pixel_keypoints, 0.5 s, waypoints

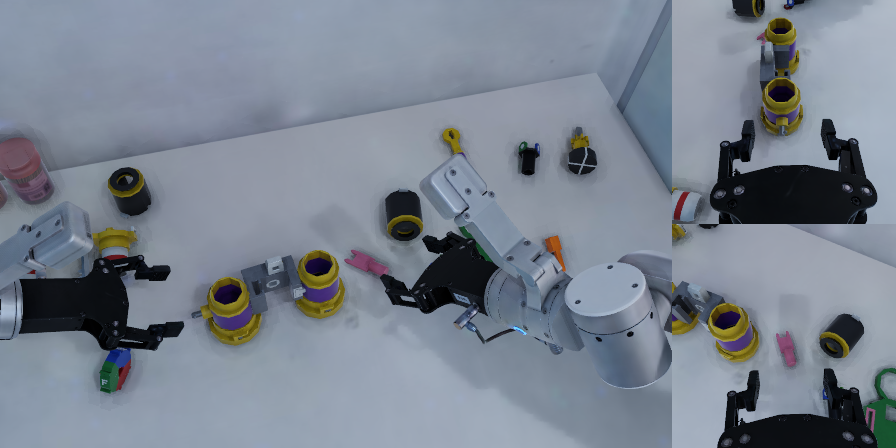R 86 44 746, -52 -14 84, 72 -61 34, 60. L -180 78 703, 82 3 58, 33 79 -51, 60. Camera 744, 0 -54 -84

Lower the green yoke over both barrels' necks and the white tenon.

R698659494601604511669561496 L202621499335668497319563500
